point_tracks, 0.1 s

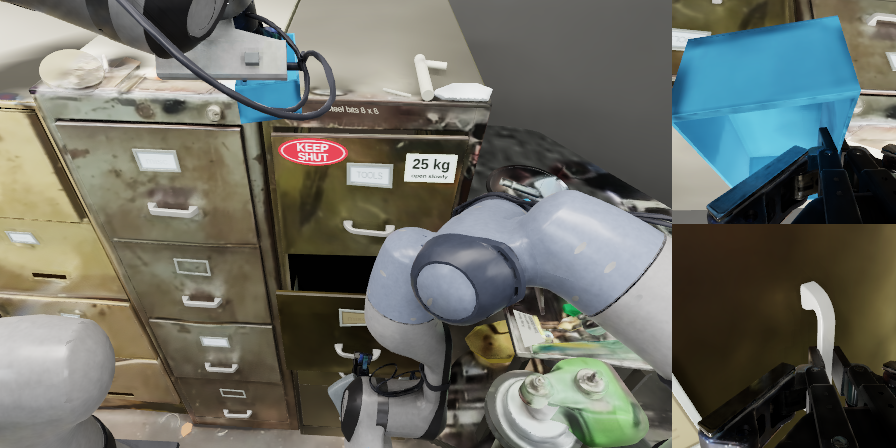R 54 326 1066, -2 -30 95, -18 94 29, 13. L -136 -218 627, -5 19 98, -100 3 -6, 4. Camera 1828, 0 -74 -67
0: (361.8, 391.0, 0.951)
1: (359.4, 352.4, 1.061)
2: (356.8, 364.0, 1.070)
10: (224.3, 16.7, 0.509)
11: (232.3, 71.7, 0.626)
12: (249.4, 71.6, 0.627)

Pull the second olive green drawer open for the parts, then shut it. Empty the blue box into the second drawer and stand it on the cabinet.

0: (362.6, 357.8, 1.008)
1: (360.0, 326.5, 1.119)
2: (358.5, 333.3, 1.125)
10: (251.9, -16.9, 0.573)
11: (257.7, 44.5, 0.688)
12: (270.5, 44.6, 0.689)
